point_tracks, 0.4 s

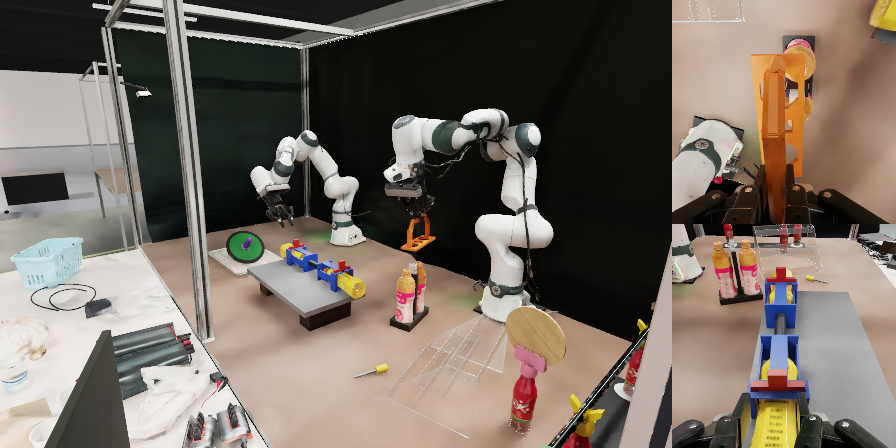R -224 1 1724, 49 76 -43, -79 17 -60, 41. L 290 -21 1319, 24 84 49, -81 -10 57, 17. Camera 755, 0 -96 -28
0: (276.0, 204.8, 1.776)
1: (292.7, 223.0, 1.742)
2: (281.2, 225.3, 1.706)
10: (414.2, 187.5, 1.260)
11: (413.9, 217.4, 1.329)
12: (423.8, 218.4, 1.308)

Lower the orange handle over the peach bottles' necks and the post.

0: (275.9, 204.8, 1.776)
1: (292.7, 223.0, 1.742)
2: (281.2, 225.3, 1.706)
10: (411.4, 198.9, 1.278)
11: (412.1, 227.5, 1.347)
12: (417.4, 228.4, 1.335)
